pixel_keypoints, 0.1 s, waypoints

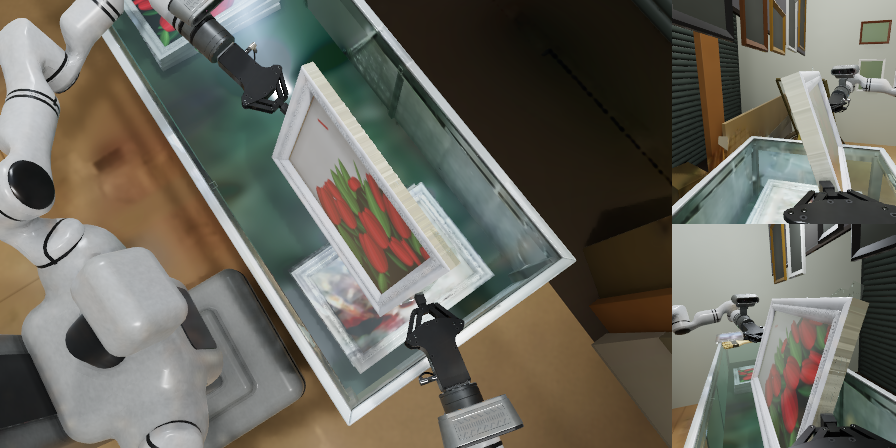R 127 112 762, -31 -86 41, 95 -29 11, 0. L -80 -188 833, 73 68 6, -66 73 -18, 0. Camera 919, 0 -23 -97

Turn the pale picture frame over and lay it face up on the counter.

R608721502569608494581603500 L399262499448345491456333496
